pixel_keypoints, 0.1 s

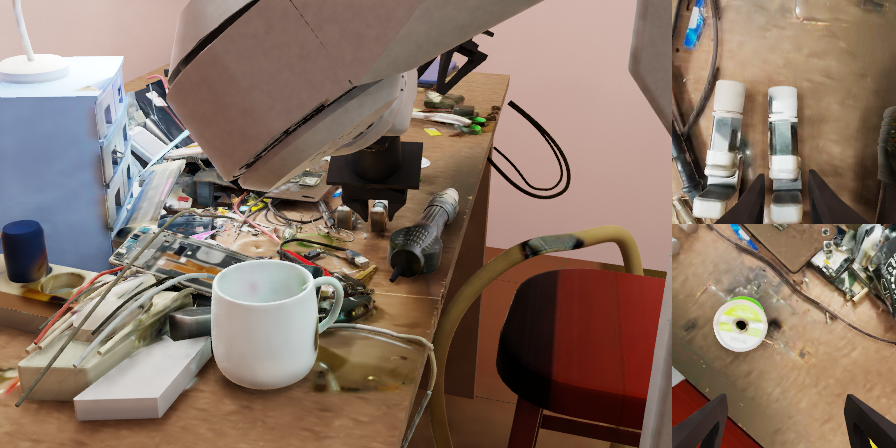R 129 -201 1264, -39 90 18, -43 -35 83, 69. L 51 -15 1085, 8 61 79, 99 5 -14, 26. Camera 439, 0 -92 -40

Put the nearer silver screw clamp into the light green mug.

R628162500611296498575274501 L537384504562486504521483504
